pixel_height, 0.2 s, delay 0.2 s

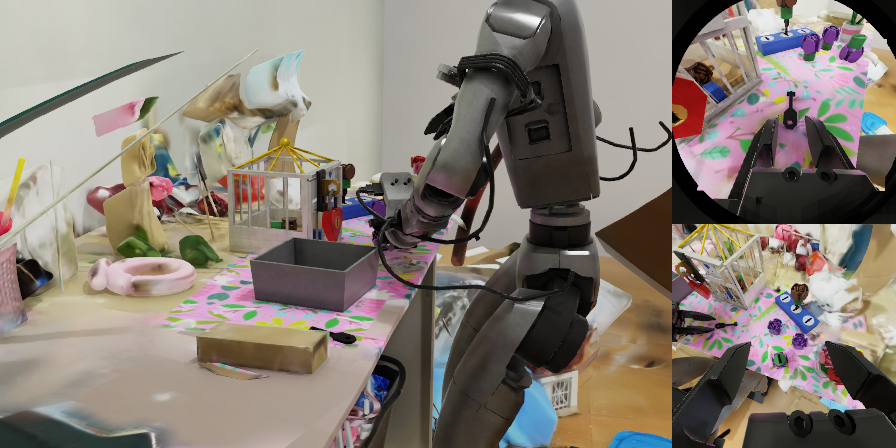R 178 207 1512, -80 60 -8, -9 2 100, 82. L 82 347 1294, -22 42 88, 97 1 24, 29. Camera 368, 0 24 97, 100 0 0

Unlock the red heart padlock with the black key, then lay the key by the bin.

R434133161 L385247006501505500501
